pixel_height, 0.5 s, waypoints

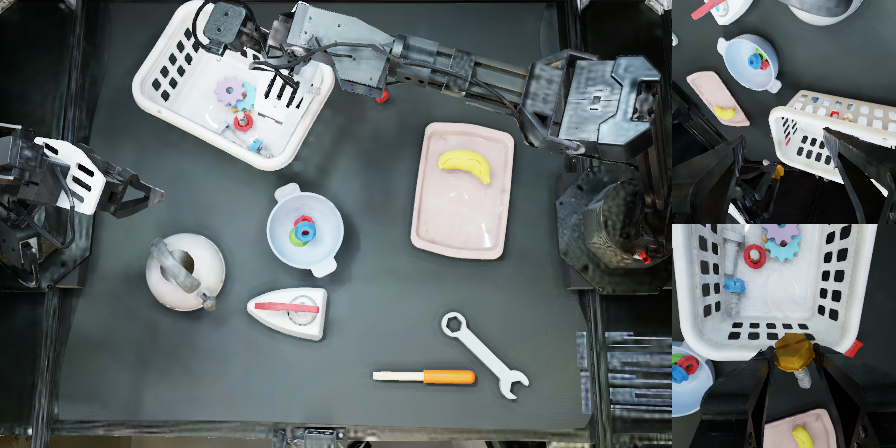R -73 814 378, -18 96 19, 38 -11 92, 29. L -249 745 208, 51 86 1, -75 45 48, 60. Camera 998, -1 98 21, 100 1 0

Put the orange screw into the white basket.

R269076136507514501471 L141187253
